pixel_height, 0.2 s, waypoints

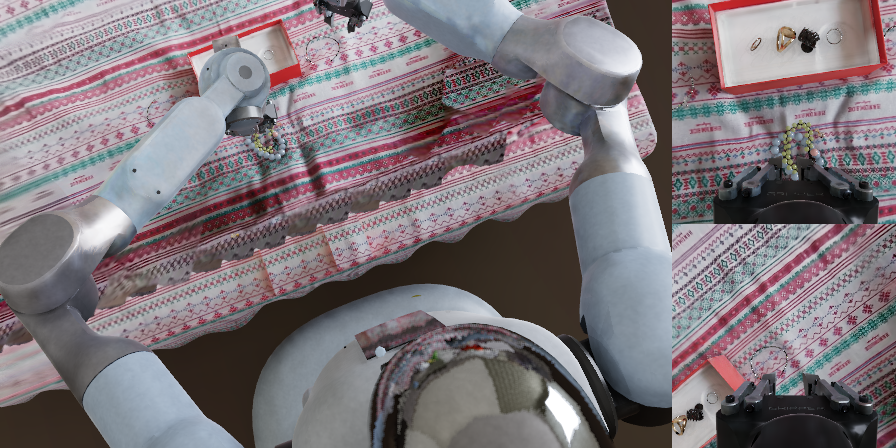R 8 1180 526, -2 100 5, 94 3 -33, 29. L -143 1244 358, -1 100 6, 98 0 22, 17. Camera 1307, 0 99 15, 100 0 0

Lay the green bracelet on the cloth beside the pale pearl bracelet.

R341026127500500500501 L255134041500500501497
